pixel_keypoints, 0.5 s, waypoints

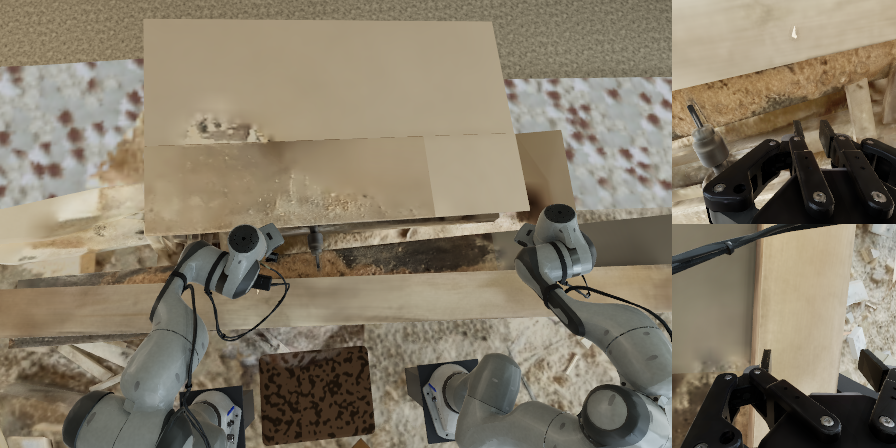R 626 158 1338, 23 55 81, 10 81 -58, 85. L -240 102 1326, -9 20 98, -98 -19 -5, 22. Camera 1489, 1 -24 -97

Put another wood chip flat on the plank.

R707548500695556498706597502 L422445518417462514433461518
